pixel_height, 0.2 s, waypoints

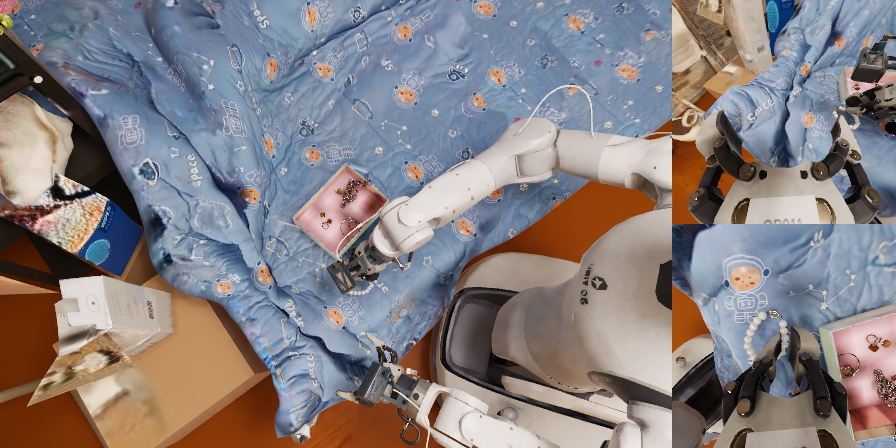R 35 1177 189, -43 86 -29, -51 3 86, 9. L 21 1053 -10, -85 29 45, 47 0 88, 126. Camera 1236, 0 97 26, 100 0 0

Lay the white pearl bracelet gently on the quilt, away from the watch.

R352276042499500499491
